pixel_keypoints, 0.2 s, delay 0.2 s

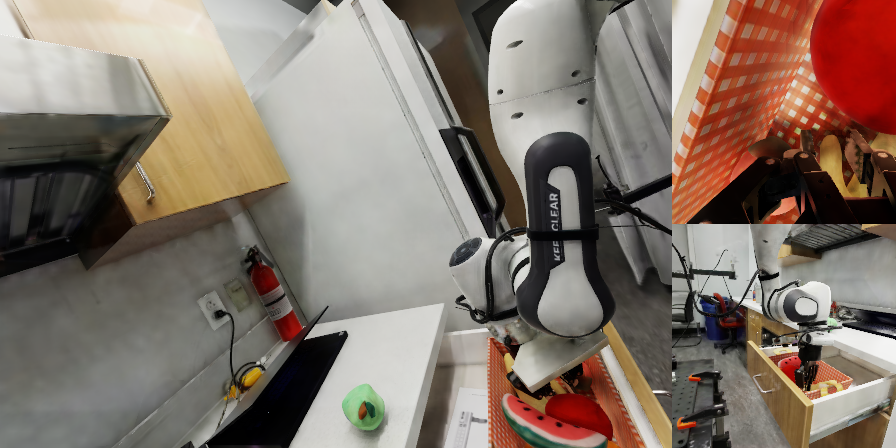R 428 320 512, 60 79 11, -80 59 10, 26. Camera 378, -44 -90 -8

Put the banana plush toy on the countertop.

R693683506734746508715763507
